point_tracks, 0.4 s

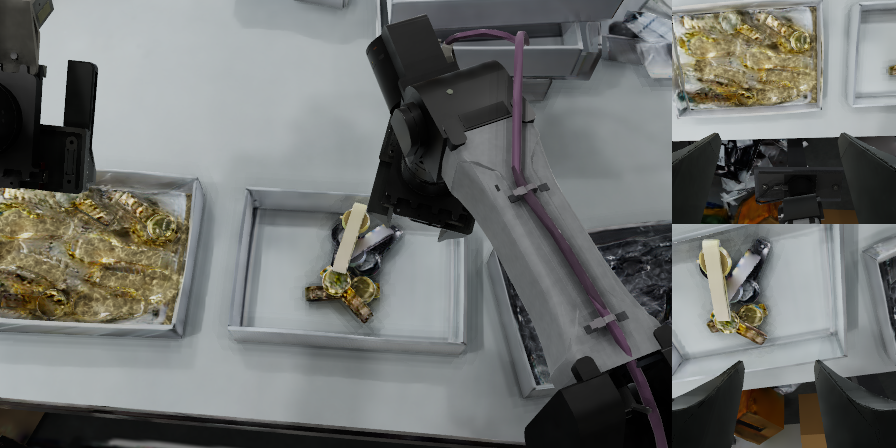R 85 -3 766, 5 18 98, 96 26 -10, 53. L -258 -52 627, 5 -10 99, 99 11 -4, 87. Camera 861, 0 -42 -91
0: (424.3, 196.6, 0.649)
1: (383.2, 212.0, 0.770)
2: (450.4, 229.6, 0.763)
10: (-41.3, 167.5, 0.507)
11: (98.4, 170.7, 0.624)
12: (-22.5, 157.6, 0.629)

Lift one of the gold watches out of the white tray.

0: (347.4, 200.6, 0.725)
1: (327.5, 210.7, 0.847)
2: (379.9, 226.9, 0.839)
